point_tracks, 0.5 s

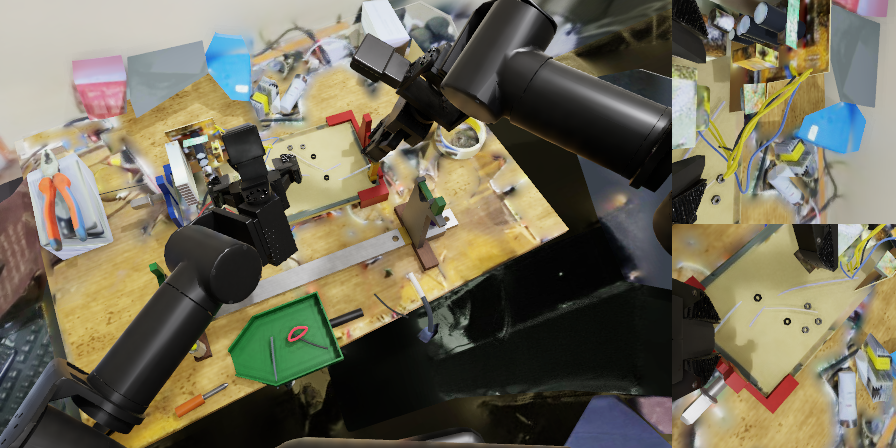R 64 -136 852, -39 21 90, 41 -83 37, 0. L -154 -102 869, -26 -43 86, 94 -33 12, 80. Camera 823, 0 -41 -91
0: (407.9, 118.7, 0.744)
1: (370.0, 150.6, 0.848)
2: (374.4, 141.8, 0.856)
10: (258.5, 192.4, 0.766)
11: (276.6, 158.3, 0.875)
12: (223.1, 175.8, 0.863)

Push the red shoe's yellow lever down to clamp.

0: (416.5, 134.3, 0.737)
1: (379.2, 171.9, 0.837)
2: (382.3, 162.7, 0.846)
10: (259.3, 199.7, 0.773)
11: (278.1, 166.6, 0.884)
12: (223.4, 183.7, 0.871)
